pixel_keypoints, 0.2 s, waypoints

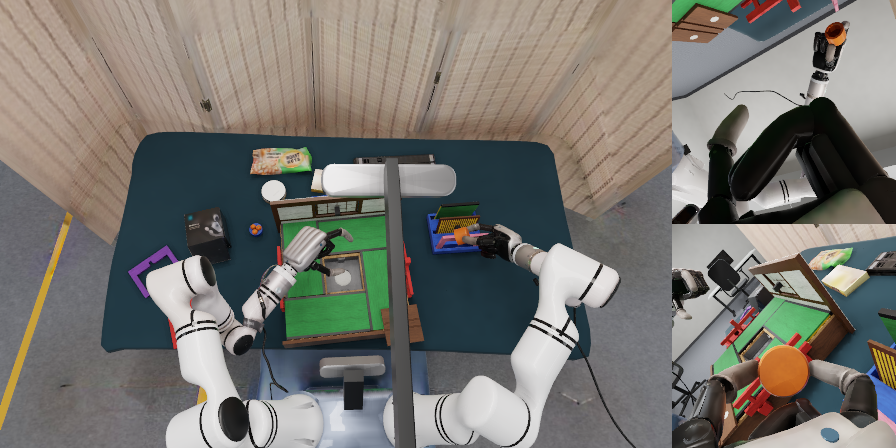R 345 29 1146, -95 -8 30, 31 -38 87, 42, tips 13 91 126, 4 128 152, -8 77 94, -25 82 77, -43 75 77. L 19 74 1032, 95 26 18, 26 -96 -3, 65, tips 25 84 131, 44 139 145, 34 76 79, 51 74 70, 61 80 51. Camera 1238, 1 -40 -92

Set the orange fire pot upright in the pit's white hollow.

R657536503612527494612522464l500500500 L480523493534519477524565487m500500500
